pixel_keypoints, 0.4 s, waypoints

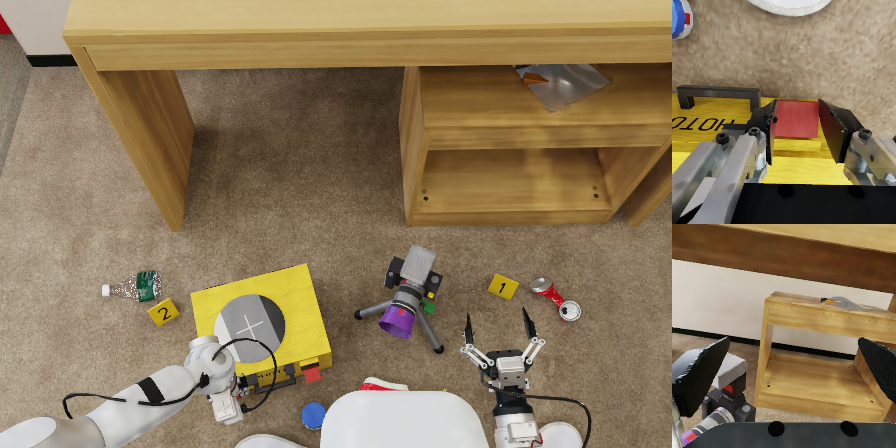R 293 157 1112, -5 -91 40, 99 -11 -11, 98. L -239 410 1425, 0 43 90, -96 25 -12, 36. Camera 1581, -1 -47 -88

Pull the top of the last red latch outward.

L392753501391773501411764500
